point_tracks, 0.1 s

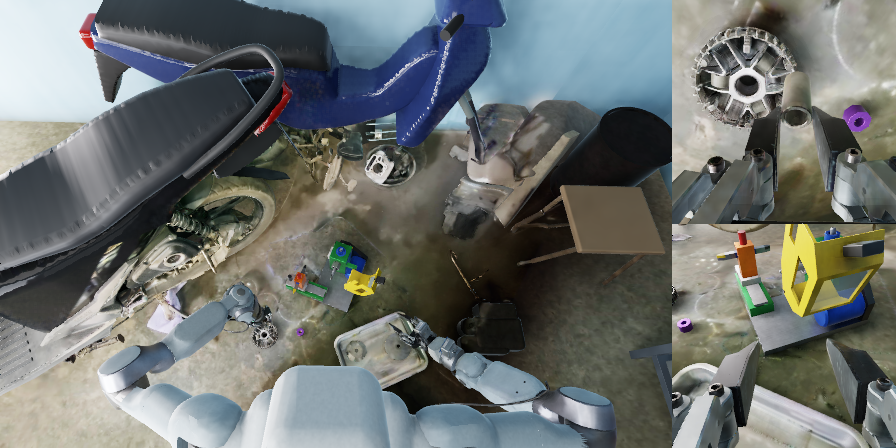R 207 334 1321, -68 -35 64, 66 -68 33, 46. L -257 374 1427, 15 47 87, 86 -49 12, 20. Camera 1557, 1 -44 -90
0: (424.0, 338.6, 1.245)
1: (389.6, 326.9, 1.310)
2: (401.0, 312.6, 1.332)
10: (257.1, 315.1, 1.323)
11: (272.3, 320.5, 1.430)
12: (263.0, 326.0, 1.425)

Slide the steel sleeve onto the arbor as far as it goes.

0: (424.0, 338.6, 1.245)
1: (389.5, 327.1, 1.310)
2: (401.1, 312.6, 1.332)
10: (270.5, 320.7, 1.312)
11: (285.5, 318.2, 1.426)
12: (278.7, 321.3, 1.428)
